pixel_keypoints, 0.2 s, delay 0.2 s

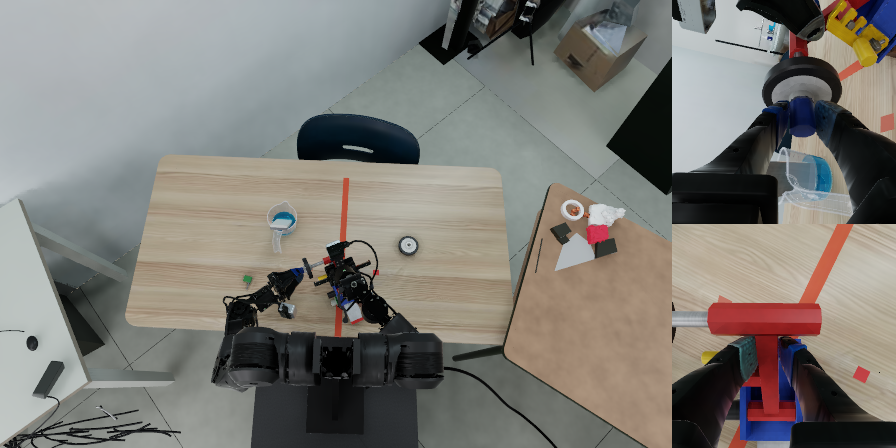R 1 121 1251, -22 -21 95, 93 -35 14, 14. L -106 144 1230, 79 -54 28, 10 56 82, 17. Camera 1324, -1 -35 -94

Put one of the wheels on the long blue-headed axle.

R510581500497563501504559499 L434608502469573496467569507
